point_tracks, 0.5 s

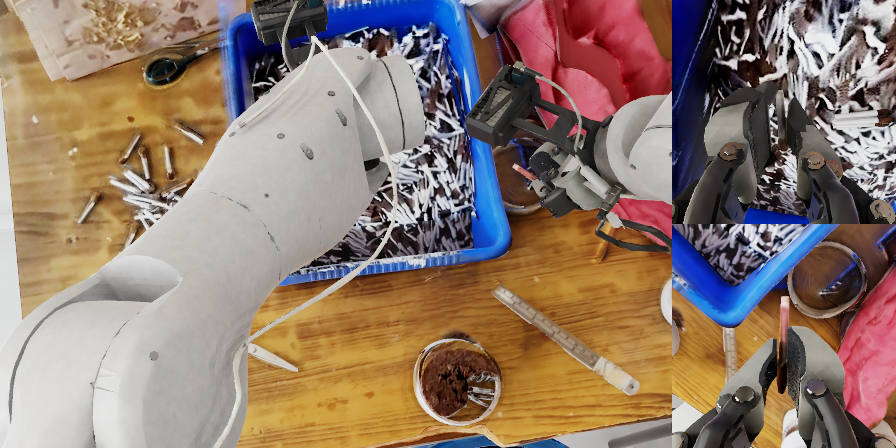R 205 -41 882, -27 11 96, 57 -78 25, 6. L -16 -119 955, -13 -13 98, 96 -27 9, 6. Camera 962, 0 -31 -95
0: (614.1, 161.4, 0.768)
1: (537.6, 192.9, 0.879)
2: (551.3, 172.4, 0.886)
10: (335.1, 113.7, 0.837)
11: (332.1, 109.3, 0.956)
12: (309.0, 115.6, 0.954)

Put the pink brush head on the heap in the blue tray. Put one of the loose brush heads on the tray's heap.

0: (614.6, 161.9, 0.768)
1: (539.7, 190.8, 0.880)
2: (550.2, 175.2, 0.885)
10: (340.4, 120.1, 0.859)
11: (336.7, 115.0, 0.978)
12: (318.8, 119.1, 0.977)
